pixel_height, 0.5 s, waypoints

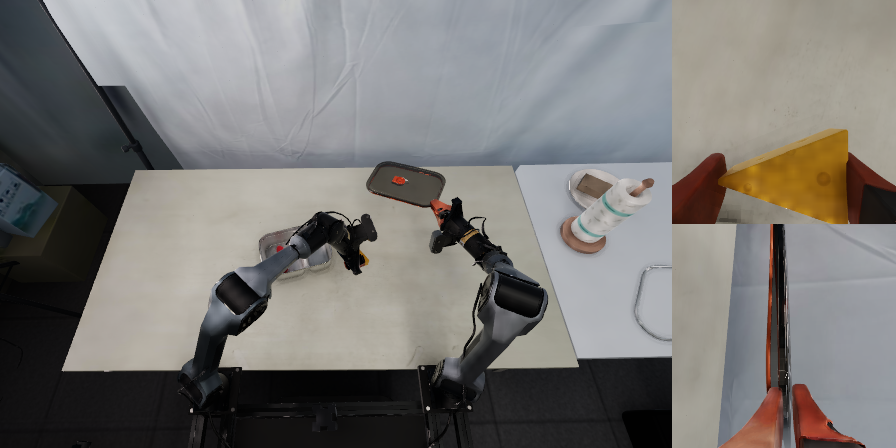R 277 840 551, -47 18 87, -7 -98 17, 6. L 52 915 435, 36 93 12, 28 2 -96, 64. Camera 1020, -1 86 50, 100 1 0

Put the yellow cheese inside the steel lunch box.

R435205180500500500494 L314235110497501499486
